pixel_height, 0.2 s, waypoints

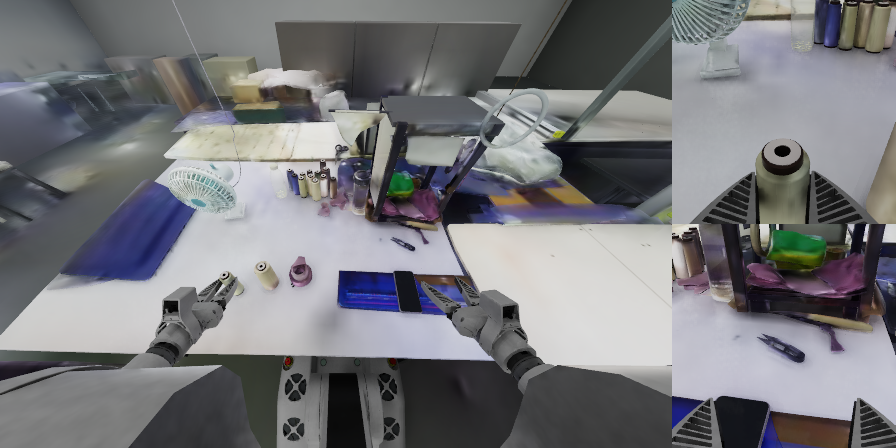R 326 556 246, -10 50 86, 99 0 12, 99. L -351 587 267, 0 50 87, 100 0 0, 36. Base. Head 0 48. Camera 674, 0 75 66, 100 0 0

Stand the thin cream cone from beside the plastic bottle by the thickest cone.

R441283118500500499502 L229281087500501500520 B500500500 E500499
